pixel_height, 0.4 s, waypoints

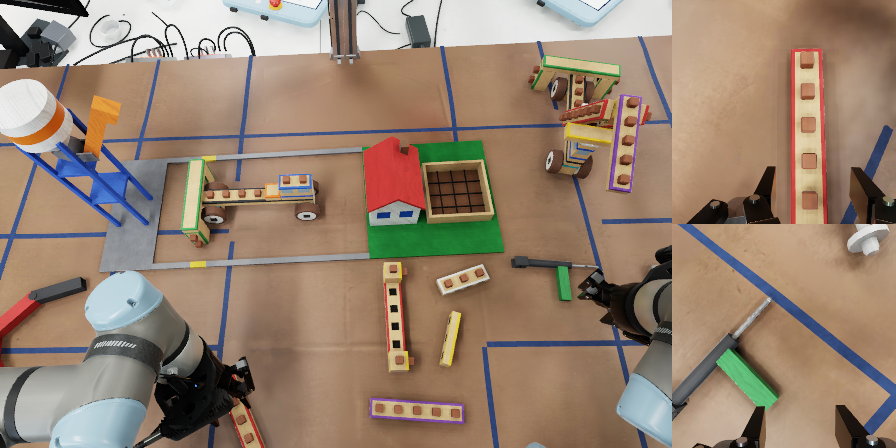R 410 765 177, 3 97 26, 64 18 -75, 47. L -213 765 11, 20 91 -37, -88 1 -47, 52. Camera 828, -5 91 41, 100 5 0

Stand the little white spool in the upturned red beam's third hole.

R664286058526476451501 L231410063
